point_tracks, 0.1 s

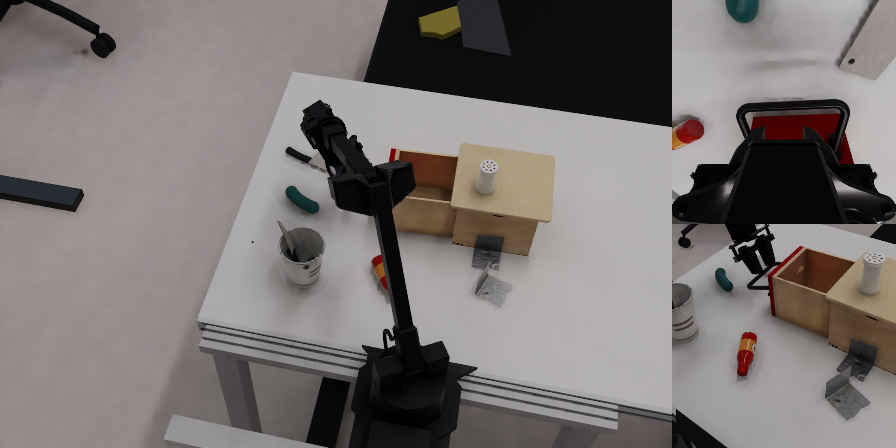R 42 -78 1380, 43 65 62, 25 -75 61, 31. Camera 1118, -1 -62 -79
0: (329.7, 127.7, 1.305)
1: (356.7, 189.2, 1.364)
2: (363.6, 168.0, 1.395)

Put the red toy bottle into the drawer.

0: (336.2, 112.6, 1.272)
1: (359.0, 182.5, 1.322)
2: (374.6, 154.8, 1.361)
